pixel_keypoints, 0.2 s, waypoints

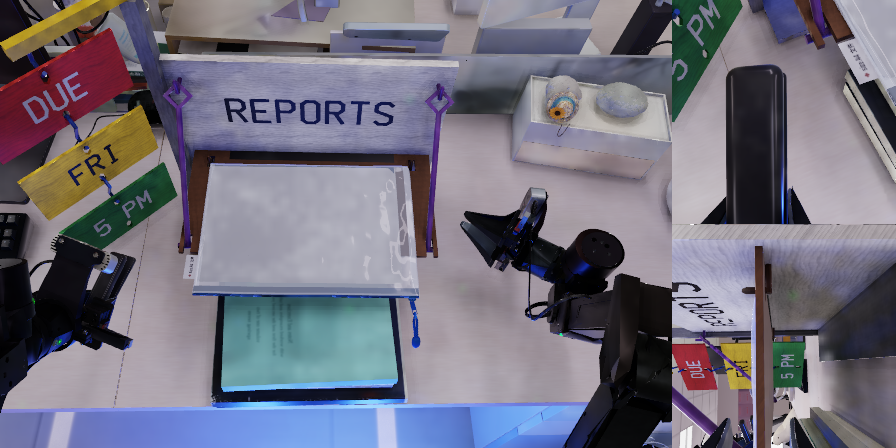R 210 -2 895, -85 -46 27, 0 50 86, 27. L -310 101 748, 17 -16 97, 93 36 -10, 24. Camera 899, 3 -50 -87

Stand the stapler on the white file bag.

R704552500635485498629510502 L253622497316592498303582496
